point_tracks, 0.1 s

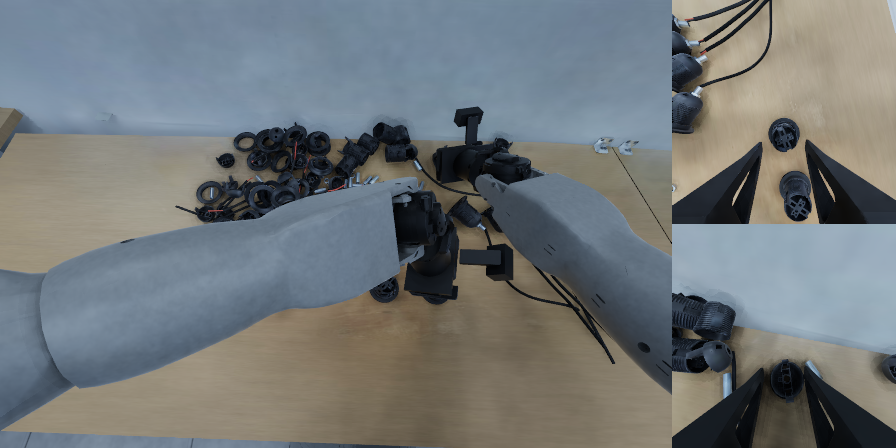R 247 -152 680, -12 -38 92, 99 -16 7, 47. L 178 92 511, 45 47 75, -24 88 -41, 52. Base. Head 0 62. Camera 573, -1 -42 -91
0: (475.3, 167.6, 0.571)
1: (431.7, 158.3, 0.678)
2: (460.7, 154.0, 0.683)
10: (425.6, 249.4, 0.420)
11: (440.1, 299.7, 0.496)
12: (444.0, 259.1, 0.526)
base: (0.000, 0.000, 0.000)
head: (0.000, 1.089)

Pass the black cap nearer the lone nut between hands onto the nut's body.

0: (476.3, 167.9, 0.571)
1: (432.7, 158.6, 0.679)
2: (461.2, 154.3, 0.683)
10: (425.6, 249.4, 0.420)
11: (440.1, 299.8, 0.496)
12: (444.0, 259.0, 0.526)
head: (0.000, 1.090)
